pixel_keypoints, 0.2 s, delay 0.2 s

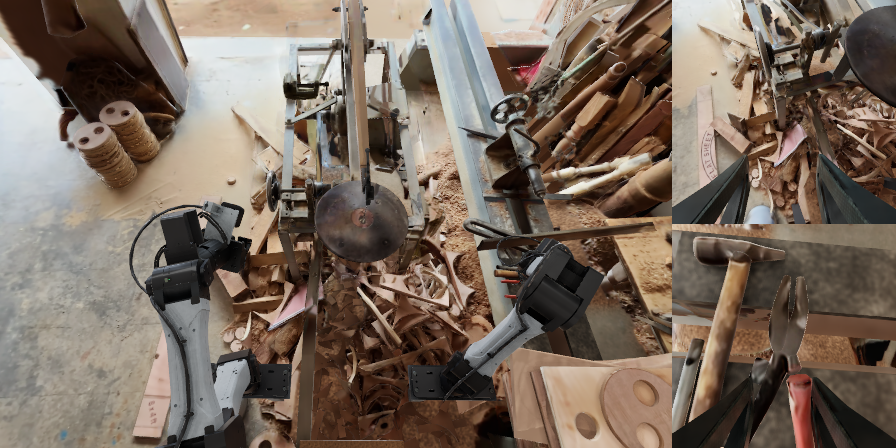R 605 197 1054, 53 39 75, 11 85 -52, 42. L -219 36 776, 19 -23 95, 96 23 -13, 49. Camera 923, 1 -49 -87

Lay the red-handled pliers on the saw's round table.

R699576476703587467706597488 L373551500417530499386518501
